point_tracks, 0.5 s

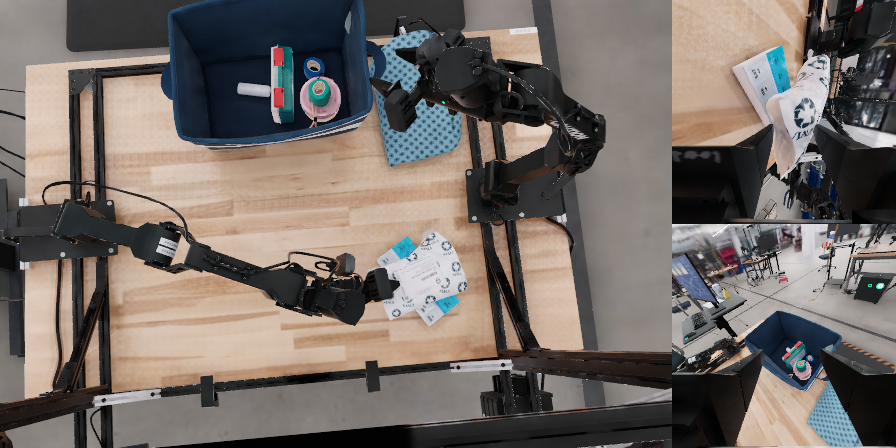R 86 -247 1048, -74 -40 54, 61 -72 32, 66. L 109 132 1379, 83 -9 56, 52 -26 -81, 44. Camera 1479, 0 -18 -98
0: (453.2, 89.9, 0.983)
1: (373.9, 86.0, 1.034)
2: (405.5, 51.1, 1.061)
10: (340.8, 295.6, 1.312)
11: (397.0, 284.1, 1.353)
12: (379.1, 289.6, 1.405)

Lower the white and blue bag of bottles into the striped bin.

0: (453.2, 89.9, 0.983)
1: (373.7, 86.1, 1.034)
2: (405.6, 50.9, 1.061)
10: (341.1, 295.6, 1.308)
11: (391.4, 285.9, 1.366)
12: (385.8, 287.7, 1.383)
